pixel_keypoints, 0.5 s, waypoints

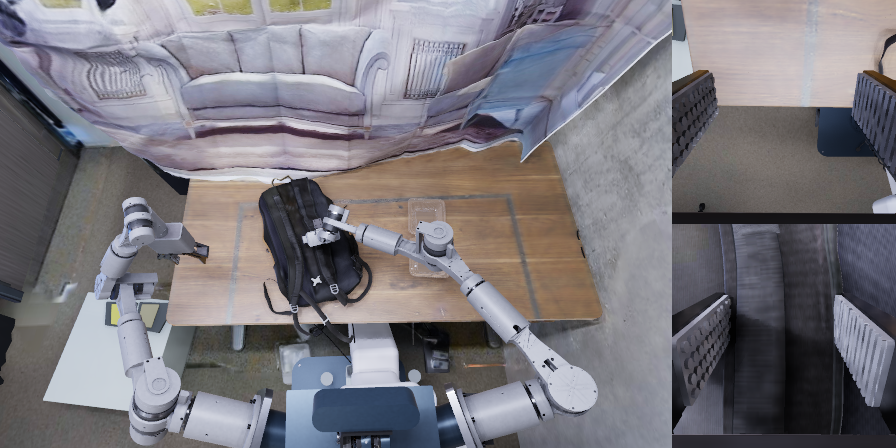R -61 41 1354, -12 3 99, 96 -24 12, 51. L -413 102 1099, 2 43 90, 100 -3 0, 67. Camera 1322, -1 -42 -91

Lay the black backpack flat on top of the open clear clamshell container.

R485512465479513470486511466 L339529500372553500340554500
